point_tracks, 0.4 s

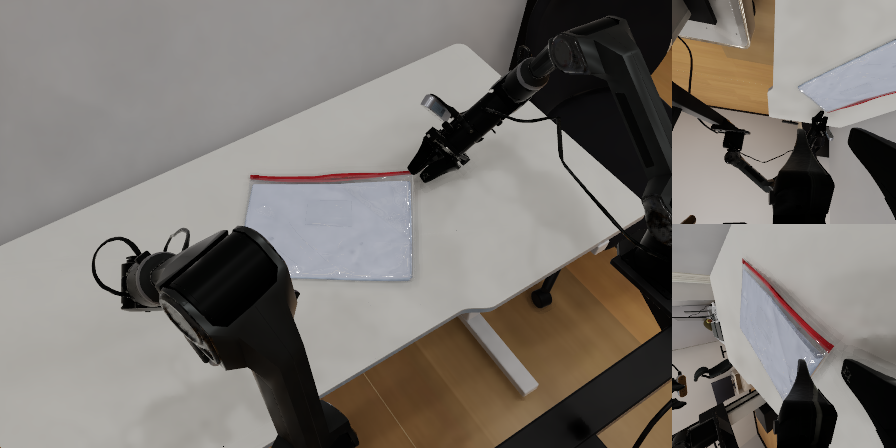R 167 -105 1320, -71 64 31, 57 26 78, 43. L -84 89 960, 65 7 76, -61 -55 57, 50. Camera 1064, 0 -58 -81
0: (468.2, 129.1, 1.283)
1: (413.5, 165.3, 1.295)
2: (428.7, 175.6, 1.344)
10: (211.3, 286.4, 0.869)
11: (264.1, 272.1, 0.980)
12: (291.5, 301.4, 0.940)

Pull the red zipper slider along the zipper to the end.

0: (489.7, 112.7, 1.275)
1: (433.2, 147.8, 1.292)
2: (448.2, 158.2, 1.342)
10: (211.3, 286.3, 0.869)
11: (264.1, 272.1, 0.980)
12: (291.5, 301.4, 0.940)
